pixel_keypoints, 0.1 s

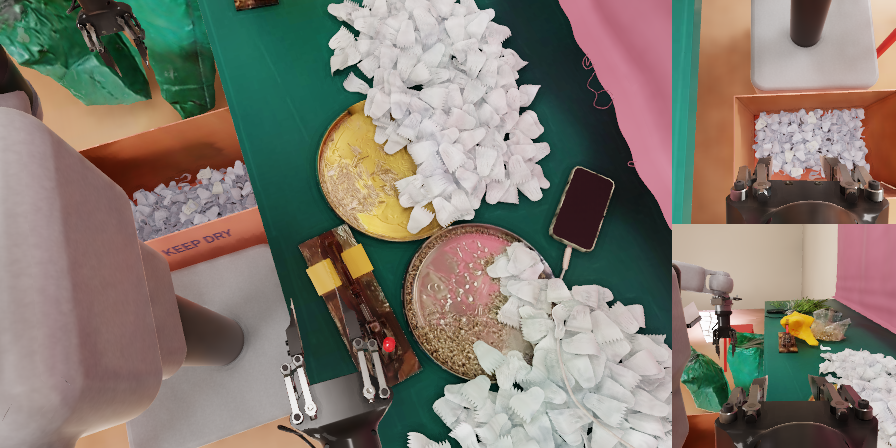R -20 81 438, -25 -81 54, 97 -24 9, 45. L -390 -301 826, 7 54 84, -96 28 -9, 52. Camera 744, 0 -32 -95

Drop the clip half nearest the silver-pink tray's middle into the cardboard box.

done
